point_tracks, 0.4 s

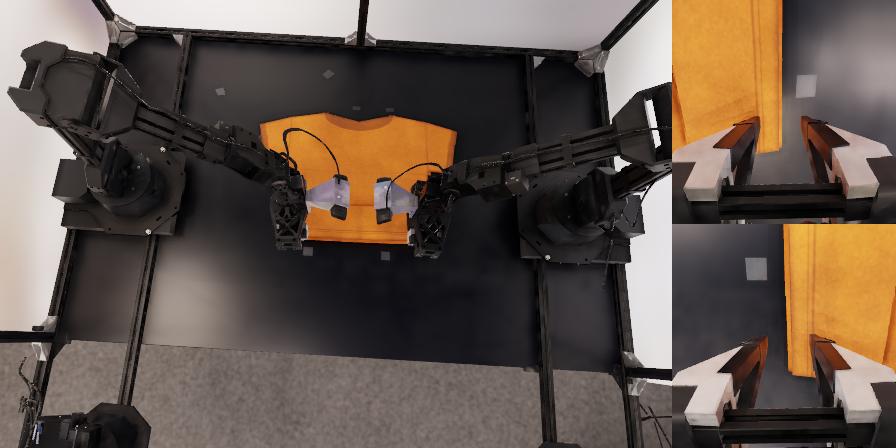R 159 25 910, -18 46 87, 4 -88 47, 32. L -77 15 914, 9 49 87, -4 87 -49, 32. Camera 928, 1 -26 -97
0: (432.8, 208.0, 0.805)
1: (412.2, 246.9, 0.898)
2: (411.1, 224.9, 0.922)
10: (289.0, 200.8, 0.809)
11: (298.6, 242.2, 0.901)
12: (300.5, 220.6, 0.926)

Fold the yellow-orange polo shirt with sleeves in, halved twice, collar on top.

0: (434.4, 210.6, 0.820)
1: (414.8, 248.9, 0.913)
2: (413.6, 226.9, 0.938)
10: (288.8, 202.8, 0.822)
11: (298.1, 243.8, 0.912)
12: (300.3, 222.0, 0.938)
